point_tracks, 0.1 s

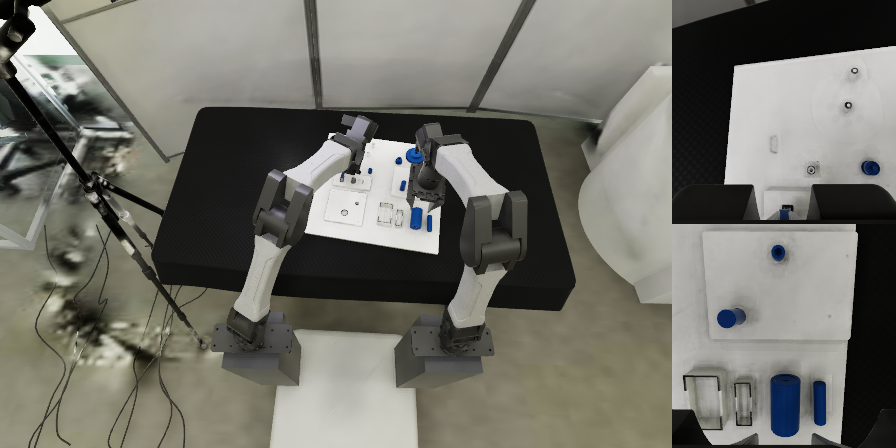R 232 -43 1006, 3 31 95, 98 16 -8, 44. L 23 -162 1104, -4 -16 99, 97 25 8, 6. Camera 955, -1 -47 -88
0: (429.6, 190.9, 0.892)
1: (408.8, 206.5, 1.009)
2: (432.2, 210.0, 1.003)
10: (346.3, 171.2, 0.986)
11: (348.0, 171.5, 1.105)
12: (339.6, 169.3, 1.103)

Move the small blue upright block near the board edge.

0: (429.6, 190.9, 0.892)
1: (408.7, 206.6, 1.008)
2: (432.3, 210.1, 1.003)
10: (345.8, 173.0, 0.990)
11: (346.0, 173.7, 1.109)
12: (339.7, 172.0, 1.107)
